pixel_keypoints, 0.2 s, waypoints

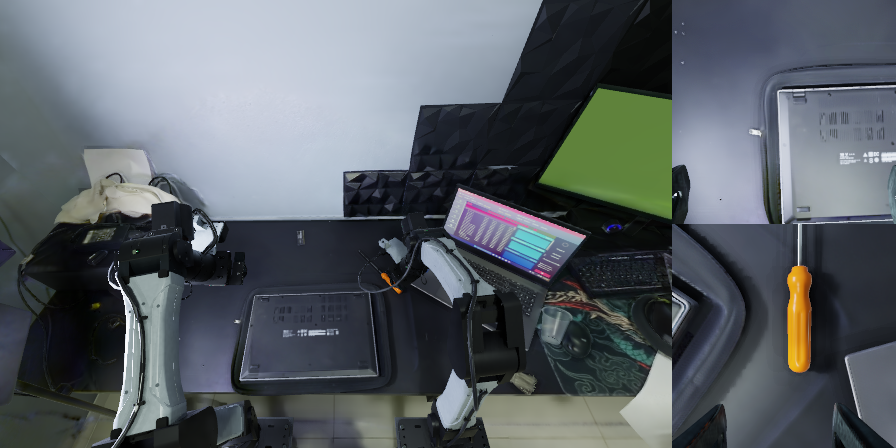R 188 160 847, -12 50 86, 80 -46 38, 52. L -259 107 654, 6 24 97, 100 -2 -5, 98. Camera 852, -3 -66 -75

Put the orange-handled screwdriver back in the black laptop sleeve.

R578556498556588501571570497 L359562500
